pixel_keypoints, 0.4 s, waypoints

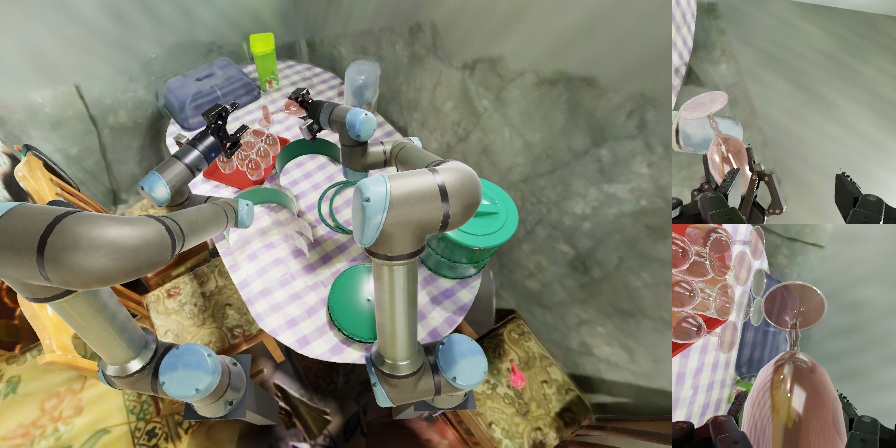R -124 -368 1087, -63 -40 67, -36 -61 -71, 62. L -260 -292 945, 52 -72 46, -12 -59 -80, 70. Camera 1039, -2 -55 -83

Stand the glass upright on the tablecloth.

R478342531465346527455335558 L359385442384314436399366456
